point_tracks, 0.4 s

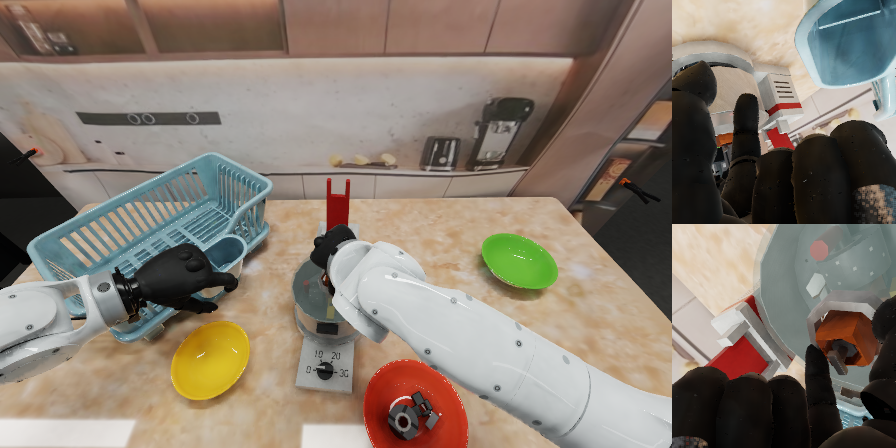R 2 107 567, -2 70 72, 27 69 -67, 51, tips -17 -121 191, -14 -178 190, -10 -141 106, 3 -138 95, 18 -131 88. L -212 134 512, 45 68 58, 50 -73 47, 25, tips -5 137 181, -3 172 178, -14 141 92, 4 140 85, 17 139 82. Camera 615, 0 -70 -71
0: (338.4, 237.9, 0.481)
1: (332.4, 263.2, 0.591)
2: (342.2, 292.1, 0.543)
3: (-0.017, -0.121, 0.191)
4: (-0.014, -0.178, 0.190)
5: (-0.010, -0.141, 0.106)
6: (0.003, -0.138, 0.095)
7: (0.018, -0.131, 0.088)
10: (167.8, 257.7, 0.442)
11: (228.6, 287.2, 0.523)
12: (211.6, 308.2, 0.502)
13: (-0.005, 0.137, 0.181)
14: (-0.003, 0.172, 0.178)
15: (-0.014, 0.141, 0.092)
16: (0.004, 0.140, 0.085)
17: (0.017, 0.139, 0.082)

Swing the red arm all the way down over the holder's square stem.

0: (338.5, 237.3, 0.480)
1: (331.4, 259.0, 0.597)
2: (344.0, 296.3, 0.536)
3: (-0.030, -0.111, 0.192)
4: (-0.023, -0.189, 0.192)
10: (195.2, 239.1, 0.429)
11: (257.1, 260.1, 0.527)
12: (222.1, 296.1, 0.499)
13: (-0.023, 0.118, 0.187)
14: (-0.018, 0.193, 0.186)
